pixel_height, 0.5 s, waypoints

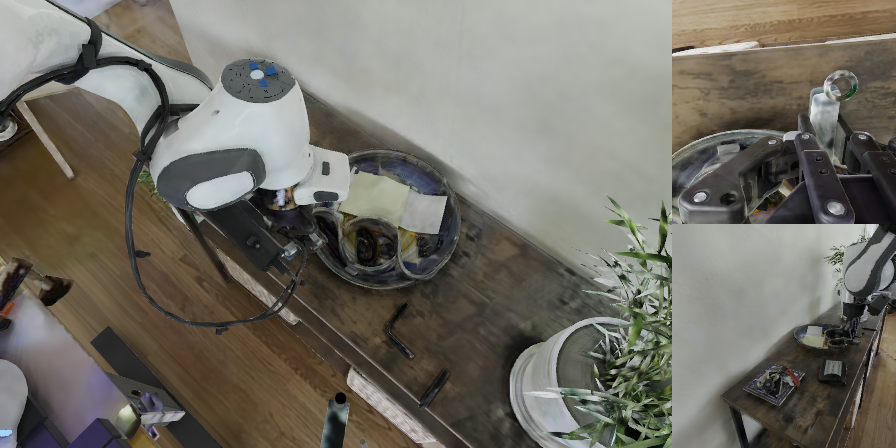R -60 654 297, 5 100 -7, -69 8 72, 19. Camera 728, 0 89 45, 100 -1 0

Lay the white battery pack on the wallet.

R252195081501467500481
